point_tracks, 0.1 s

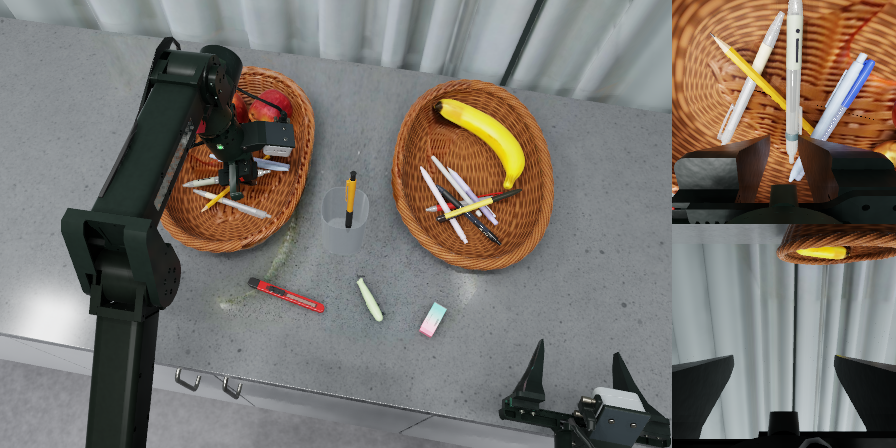R 281 154 593, 18 -86 47, -98 -16 7, 84. L -142 -82 847, 21 41 89, -12 -89 44, 26. Camera 775, 1 -43 -90
0: (583.5, 469.9, 0.536)
1: (624.2, 365.3, 0.589)
2: (533.0, 348.8, 0.597)
10: (220.6, 133.4, 0.741)
11: (249.6, 163.0, 0.857)
12: (250.9, 186.6, 0.837)

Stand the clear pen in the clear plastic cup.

10: (220.6, 135.1, 0.747)
11: (248.5, 163.3, 0.864)
12: (250.1, 187.1, 0.844)
